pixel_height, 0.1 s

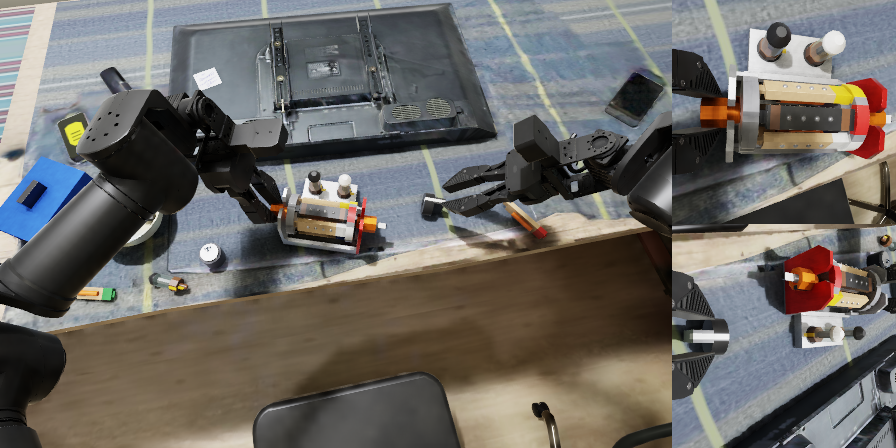R 220 622 319, -64 76 12, 19 0 98, 32. L -121 625 294, 31 95 -7, -12 -3 -99, 29. Camera 691, 0 92 39, 100 0 0

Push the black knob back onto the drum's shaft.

R449199058500500500499 L272210062499500500471
